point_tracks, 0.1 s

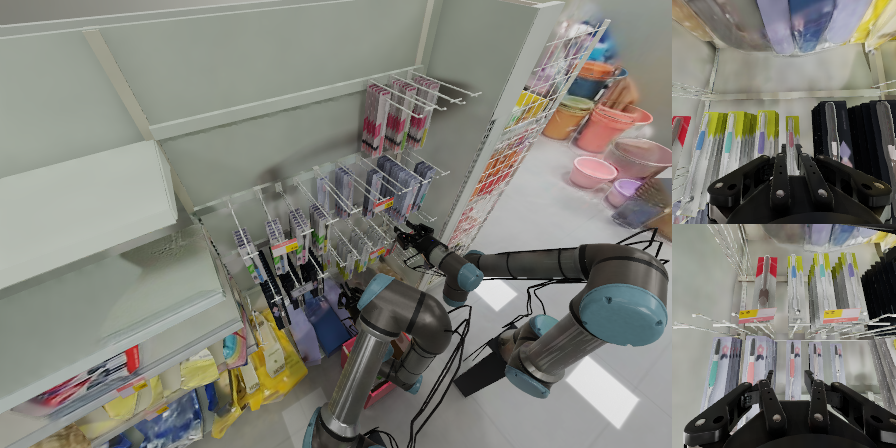R 249 10 1013, -50 -51 70, -86 38 -35, 53. L 35 261 1126, -40 -56 73, -91 30 -27, 16. Camera 1690, 0 -67 -74
0: (425.6, 244.4, 0.929)
1: (409.5, 222.9, 1.026)
2: (394.5, 230.3, 1.000)
10: (357.7, 308.7, 1.038)
11: (340.5, 287.8, 1.121)
12: (348.4, 284.6, 1.131)

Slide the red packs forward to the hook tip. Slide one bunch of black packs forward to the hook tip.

0: (425.1, 242.0, 0.923)
1: (409.0, 220.5, 1.019)
2: (393.9, 227.8, 0.994)
10: (357.7, 308.7, 1.038)
11: (340.5, 287.8, 1.121)
12: (348.4, 284.6, 1.130)
